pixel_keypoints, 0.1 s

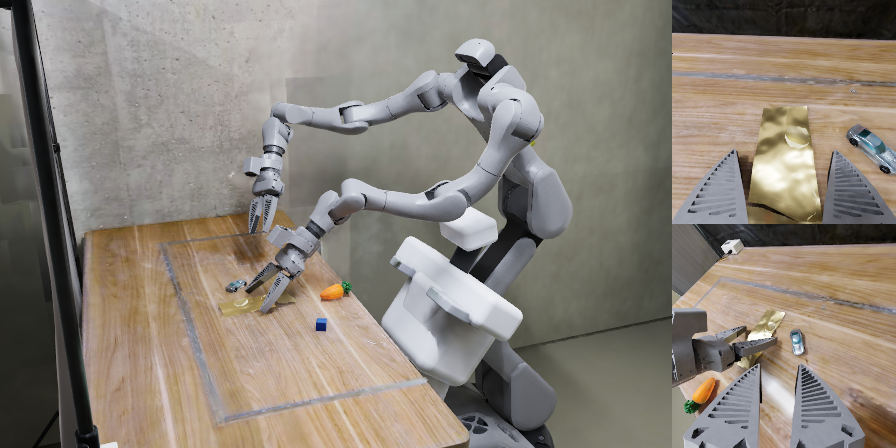R -230 14 1960, -13 92 -36, -77 14 63, 47. L -221 209 1814, -64 76 -4, -42 -31 85, 119. Camera 834, 0 -94 -34

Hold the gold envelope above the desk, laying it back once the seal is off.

R430453500433505498415509501 L449563500
